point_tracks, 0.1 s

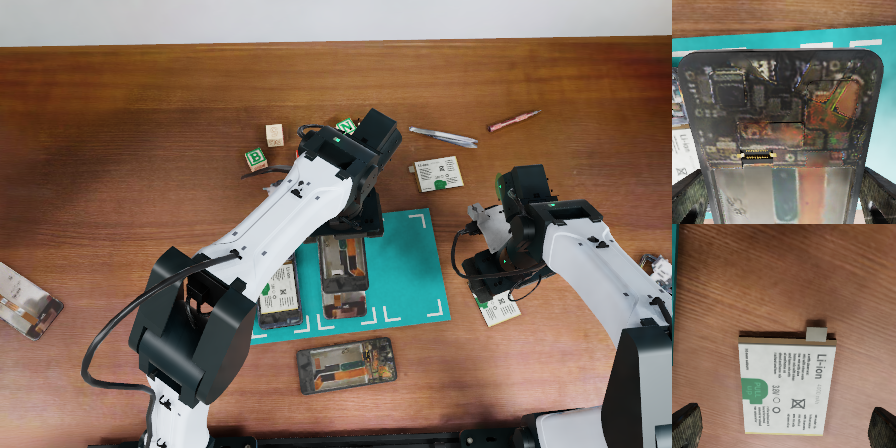R 256 87 880, -2 35 94, 93 -33 14, 80. L 7 10 846, 1 32 95, 100 -9 2, 70. Camera 907, 1 -35 -94
0: (522.3, 256.2, 0.768)
1: (469.1, 289.7, 0.873)
2: (524.9, 267.8, 0.887)
10: (340.8, 202.3, 0.732)
11: (370.0, 227.6, 0.847)
12: (311.6, 232.9, 0.845)

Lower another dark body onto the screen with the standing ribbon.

0: (522.3, 256.1, 0.767)
1: (468.9, 289.7, 0.873)
2: (525.1, 267.7, 0.887)
10: (341.6, 205.4, 0.747)
11: (366.6, 232.4, 0.861)
12: (313.5, 237.0, 0.858)
